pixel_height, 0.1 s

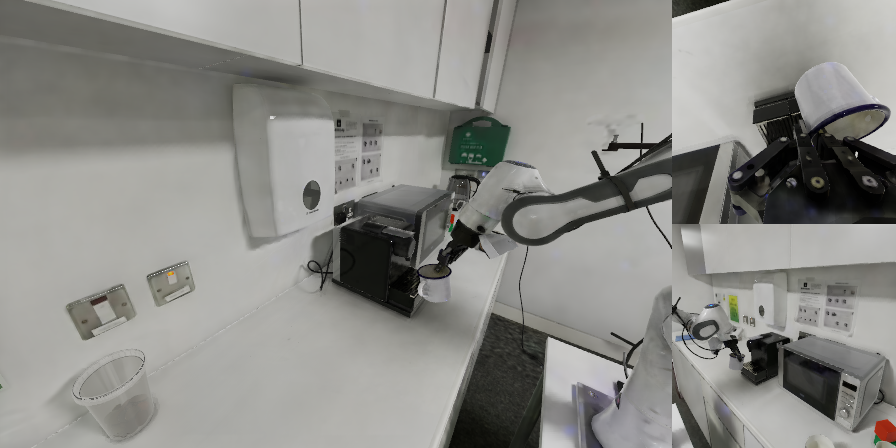R 308 391 645, -32 92 20, -77 -13 -62, 10. Camera 546, 0 36 93, 100 0 0

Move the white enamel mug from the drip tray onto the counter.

R445286137510499513490
